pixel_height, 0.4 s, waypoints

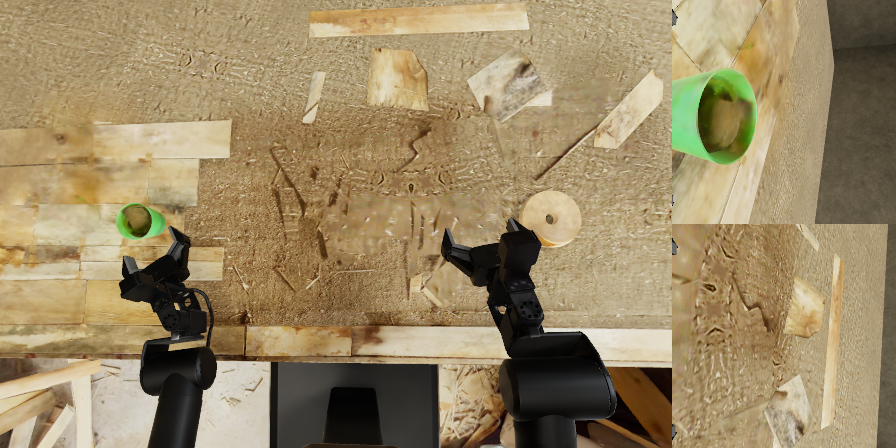R 222 729 61, -12 61 78, 99 0 16, 107. L -443 816 38, -53 28 80, 83 -1 55, 107. Camera 875, -5 100 8, 100 5 0

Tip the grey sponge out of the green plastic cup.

L146222040500502501485
